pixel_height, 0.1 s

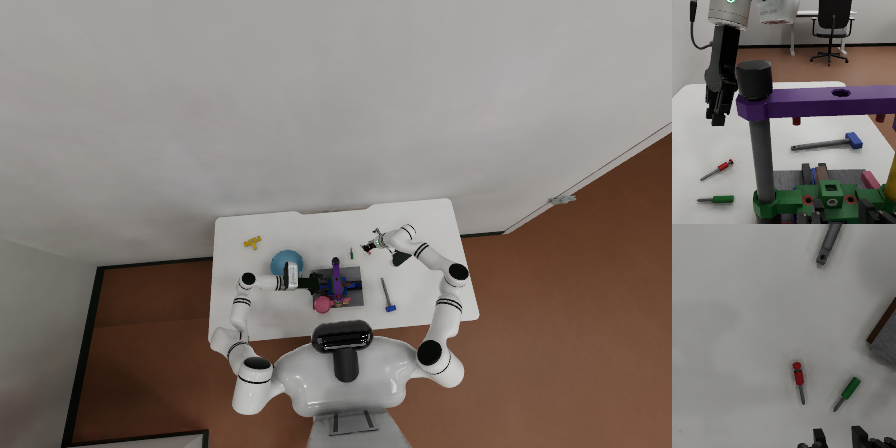R 129 1268 387, -27 94 20, -79 -10 -61, 26. L -57 1256 215, 87 50 7, 8 1 -100, 33. Camera 1396, -1 93 36, 100 1 0

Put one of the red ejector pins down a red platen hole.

R368244126503491494501 L325284140500500500501
